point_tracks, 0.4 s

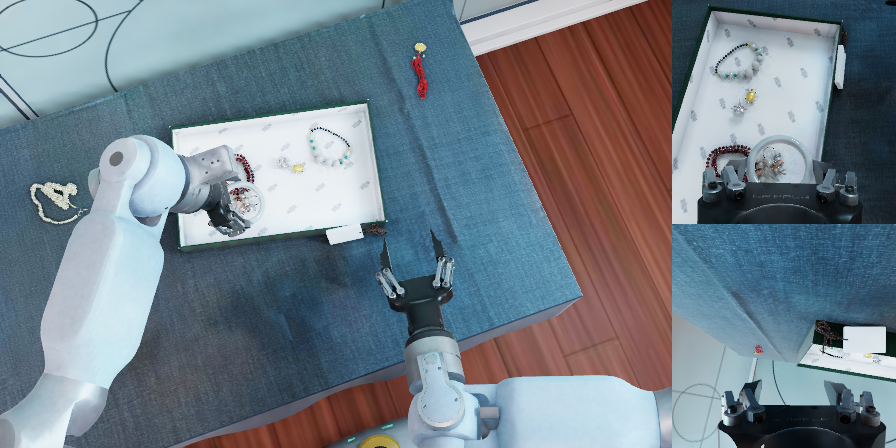R 110 22 1124, -10 -79 61, -97 21 10, 69. L -144 -35 1165, 29 8 95, 29 94 -16, 72. Camera 1187, 0 -28 -96
0: (422.5, 306.0, 1.051)
1: (437.4, 232.4, 1.120)
2: (380.1, 244.5, 1.129)
10: (209.4, 193.0, 1.050)
11: (252.0, 229.5, 1.157)
12: (236.4, 174.8, 1.172)

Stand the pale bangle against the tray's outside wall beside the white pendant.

0: (422.4, 306.1, 1.051)
1: (437.5, 232.5, 1.120)
2: (379.9, 244.5, 1.129)
10: (241.3, 211.1, 1.029)
11: (256.6, 241.1, 1.148)
12: (262.6, 186.5, 1.148)
